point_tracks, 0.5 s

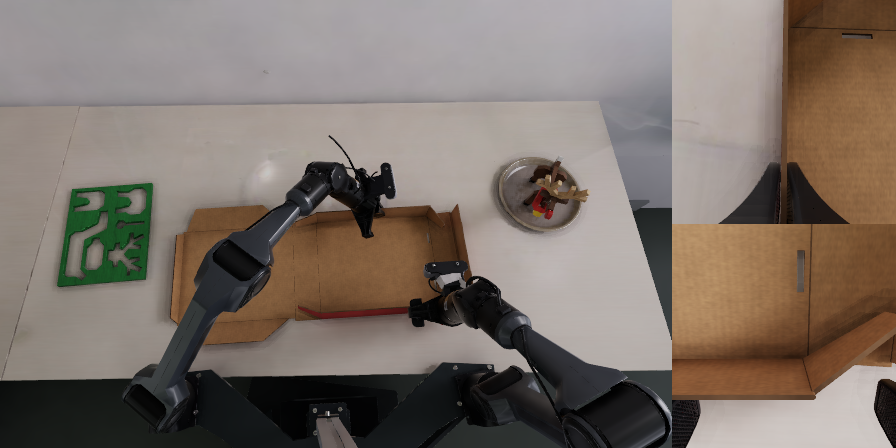R 225 187 906, -2 27 96, 100 -6 4, 99. L 102 -28 1000, 55 29 79, 7 92 -39, 3. Camera 956, 0 -37 -93
0: (457.7, 306.9, 0.790)
1: (413.4, 313.8, 0.903)
2: (468.6, 309.7, 0.908)
10: (353.1, 194.5, 0.906)
11: (379.8, 216.5, 0.996)
12: (378.8, 207.8, 1.005)

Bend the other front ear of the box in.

0: (483.1, 312.5, 0.789)
1: (432.4, 309.7, 0.903)
2: (486.8, 319.0, 0.908)
10: (353.2, 195.6, 0.908)
11: (379.6, 217.5, 0.998)
12: (378.6, 209.8, 1.006)
